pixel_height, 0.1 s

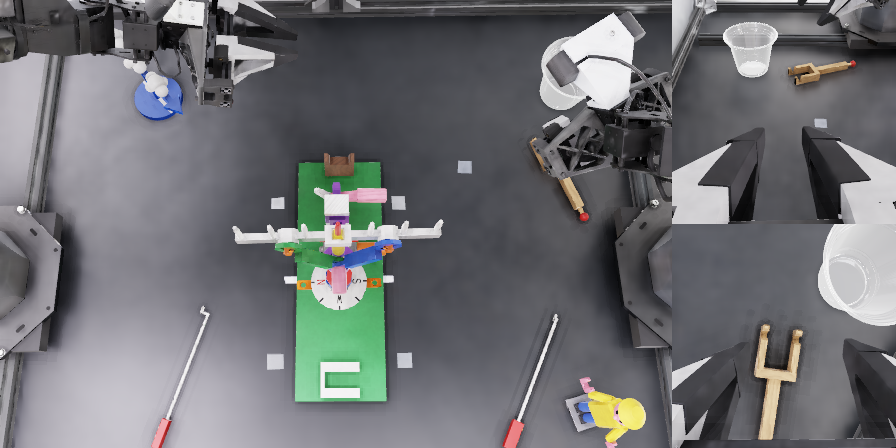R 283 662 334, -12 80 58, 84 -23 49, 50. L -64 589 385, 98 21 1, 2 -1 -100, 21. Camera 800, -1 96 29, 100 1 0

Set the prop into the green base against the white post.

R588105129492515487501 L286047211500500500501
